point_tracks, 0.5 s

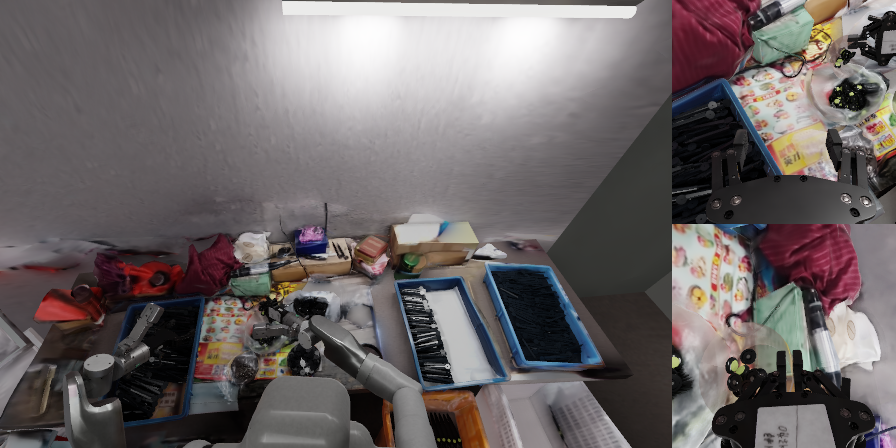R -268 299 1199, -78 -22 59, 6 -96 -28, 6. L -479 323 1004, 31 -14 94, 92 31 -26, 70. Camera 1218, 4 -70 -71
0: (285.5, 318.0, 1.128)
1: (263.2, 308.5, 1.202)
2: (263.1, 302.2, 1.195)
10: (147.1, 348.5, 0.891)
11: (192.2, 334.6, 0.992)
12: (169.1, 323.3, 1.015)

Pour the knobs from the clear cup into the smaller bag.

0: (285.2, 329.1, 1.127)
1: (262.7, 314.0, 1.196)
2: (262.4, 310.0, 1.186)
